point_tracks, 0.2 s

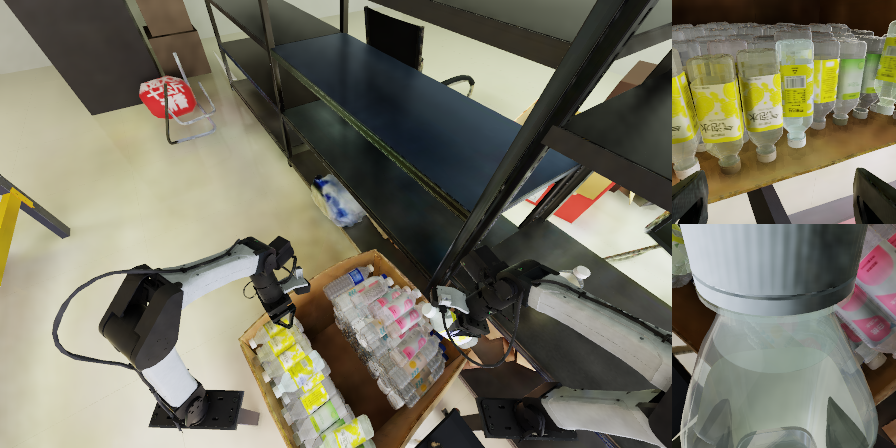R 290 258 679, -41 65 64, 16 -64 75, 48. L -148 259 745, 23 82 53, 55 34 -76, 72. Camera 791, -1 -62 -78
0: (484.2, 302.7, 0.603)
1: (450.8, 337.0, 0.654)
2: (446.5, 312.6, 0.705)
10: (268.0, 286.3, 0.681)
11: (290.3, 326.1, 0.710)
12: (277.4, 306.2, 0.780)

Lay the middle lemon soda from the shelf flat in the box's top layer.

0: (444.5, 309.0, 0.600)
1: (421.8, 344.9, 0.652)
2: (417.6, 326.2, 0.692)
10: (267.9, 286.2, 0.681)
11: (290.3, 326.1, 0.709)
12: (277.3, 306.1, 0.780)
